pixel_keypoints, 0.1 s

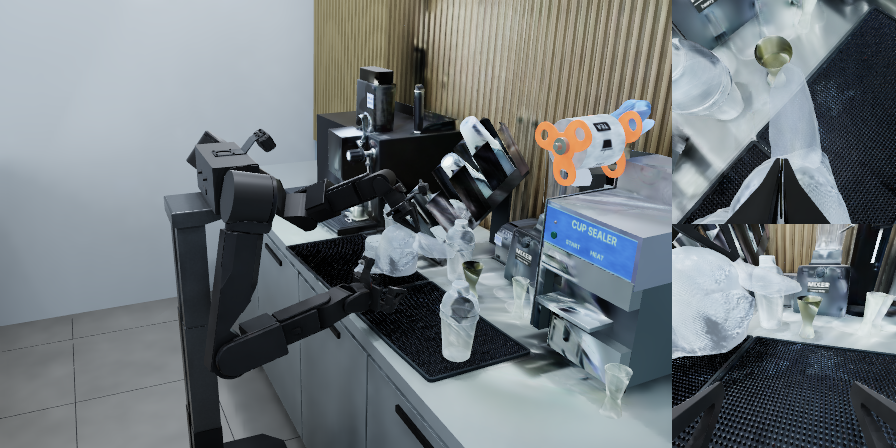R 145 169 1739, 77 -15 62, 63 27 -73, 99. L 235 15 1878, 56 82 3, -41 31 -86, 3. Base. Camera 840, 0 -94 -34

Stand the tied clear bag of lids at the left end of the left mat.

R520608500538582500569604500 L553437489576488489577487485 B500500500
